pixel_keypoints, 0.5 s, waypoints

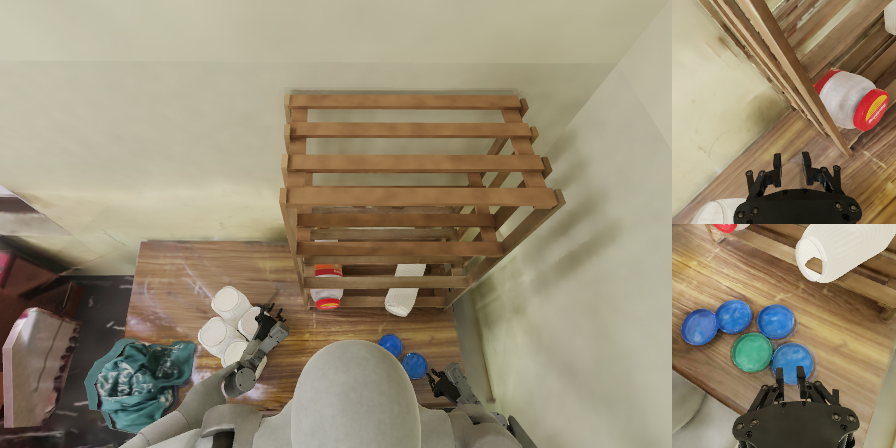R 319 499 1147, -43 -21 88, 82 -50 29, 15. L -200 283 1142, 25 -59 77, 76 61 22, 24. Camera 1412, 1 -49 -87

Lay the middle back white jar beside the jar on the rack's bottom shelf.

R623760500592730500600720500 L394665483410626493399622498
